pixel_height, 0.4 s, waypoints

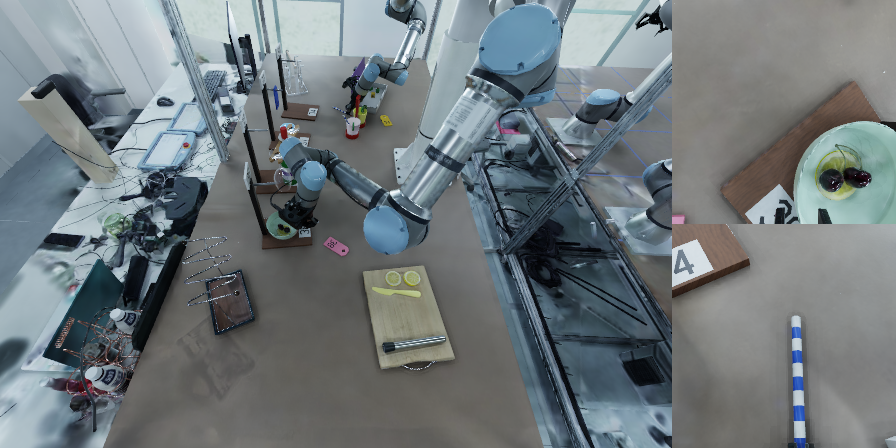R 94 978 1545, -34 91 26, 61 0 79, 7. L -125 884 649, -24 96 12, -82 -27 50, 25. Camera 996, 2 80 59, 100 -2 0

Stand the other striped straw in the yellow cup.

R350085178500500500493 L298224112500500500501
